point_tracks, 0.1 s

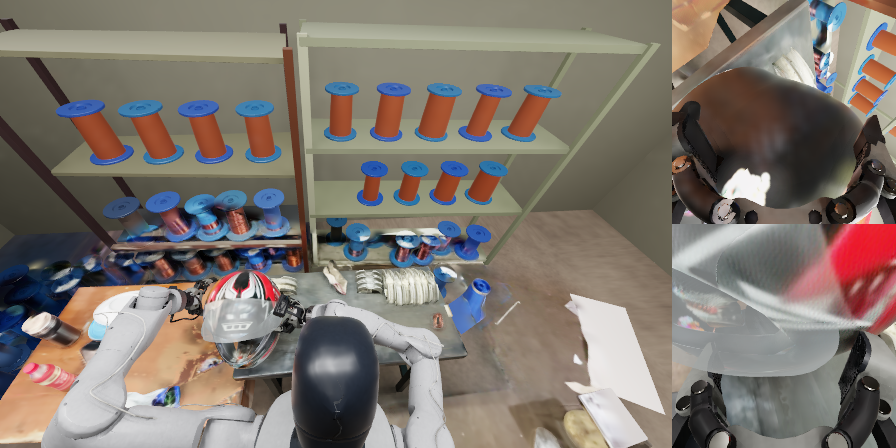R -220 345 948, -90 13 41, 21 -70 68, 104. L -492 282 1004, 28 15 95, 18 -98 10, 118. Camera 1123, 3 -70 -71
0: (304.4, 316.6, 0.899)
1: (270.8, 332.5, 0.906)
2: (282.9, 301.1, 0.990)
10: (186.5, 299.0, 0.891)
11: (215.9, 277.6, 1.012)
12: (208.0, 312.8, 0.997)

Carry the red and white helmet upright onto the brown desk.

0: (291.6, 319.5, 0.885)
1: (257.7, 336.3, 0.889)
2: (269.5, 304.5, 0.971)
10: (178.8, 299.0, 0.885)
11: (210.0, 277.0, 1.002)
12: (203.3, 311.5, 0.993)
